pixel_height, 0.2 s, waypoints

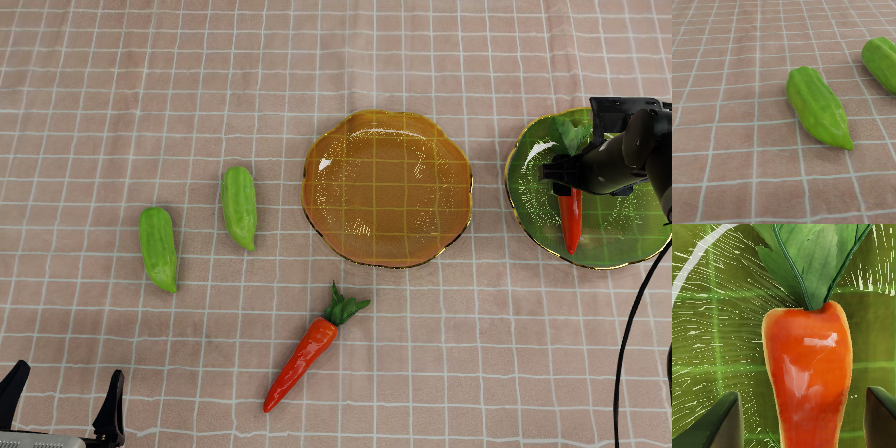R 327 704 292, 1 98 17, 100 -1 -2, 50. L -311 620 23, 8 35 93, 99 4 -10, 101. Camera 745, -1 95 32, 100 2 0

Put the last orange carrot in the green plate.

R561186090498473497501
